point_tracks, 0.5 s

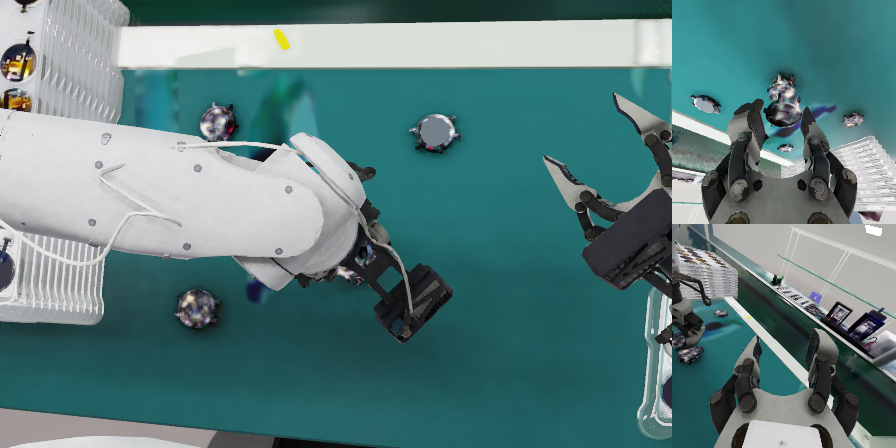R 201 -74 601, -61 -75 24, 65 -65 -39, 65. L 9 31 790, 19 17 97, -70 72 1, 45. Camera 859, -19 -16 -97
0: (692.6, 244.8, 0.572)
1: (544.5, 167.8, 0.618)
2: (627.1, 93.8, 0.585)
10: (321.3, 236.1, 0.673)
11: (323.3, 275.1, 0.790)
12: (366.2, 231.0, 0.789)

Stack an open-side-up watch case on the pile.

0: (692.8, 244.6, 0.572)
1: (544.5, 167.8, 0.618)
2: (627.3, 93.4, 0.584)
10: (323.3, 236.9, 0.683)
11: (339.1, 260.0, 0.800)
12: (352.1, 246.6, 0.799)
